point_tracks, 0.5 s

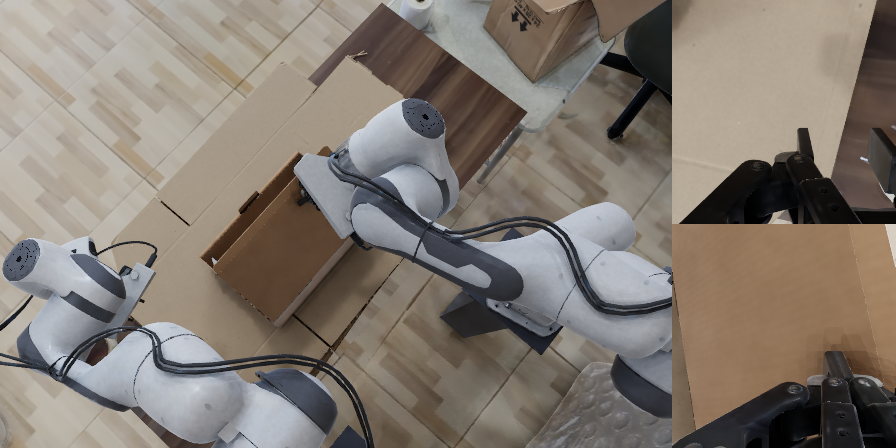R -59 -44 1073, -53 30 79, -58 -81 -8, 0. L -418 174 1184, 17 35 92, -46 85 -24, 39. Camera 1375, 0 -24 -97
0: (338.7, 176.5, 0.978)
1: (307.3, 204.5, 1.074)
2: (301.0, 195.8, 1.072)
10: (101.0, 294.5, 1.074)
11: (125.0, 321.2, 1.177)
12: (140.6, 295.7, 1.191)

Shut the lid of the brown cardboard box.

0: (299.3, 160.0, 1.052)
1: (277.9, 195.2, 1.145)
2: (271.0, 187.8, 1.145)
10: (81.4, 307.1, 1.088)
11: (103.2, 329.6, 1.195)
12: (118.1, 304.3, 1.209)
